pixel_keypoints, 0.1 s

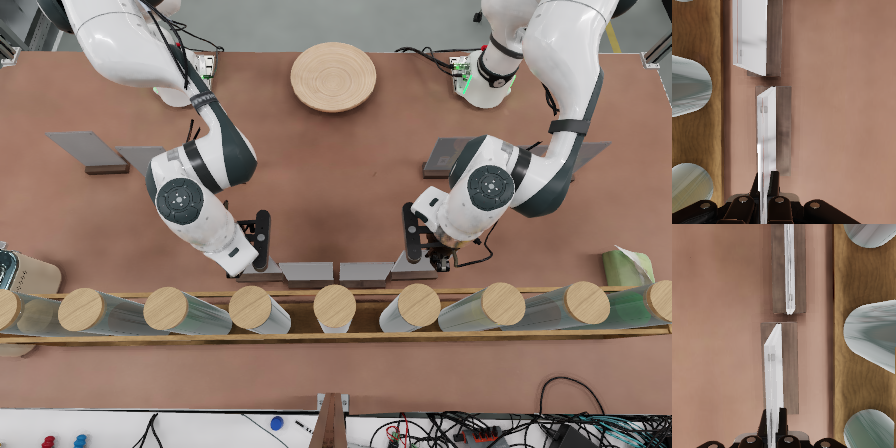R -218 82 869, 4 35 94, 1 94 -35, 7. L 226 69 873, -2 35 94, -4 -94 35, 7. Camera 1046, 0 -35 -94

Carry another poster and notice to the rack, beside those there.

R394539506408554504407567507 L608531503593547501594559504
